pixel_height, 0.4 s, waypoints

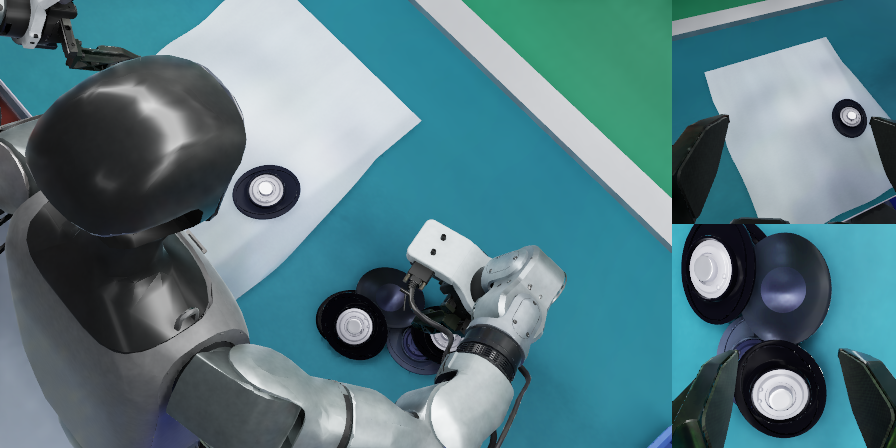R 107 1174 352, -47 87 14, 55 17 81, 54. L -220 992 593, 78 58 22, 31 -5 -95, 82. Camera 1230, 0 94 35, 100 0 0

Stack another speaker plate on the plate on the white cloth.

R475329061500508505501 L120024237
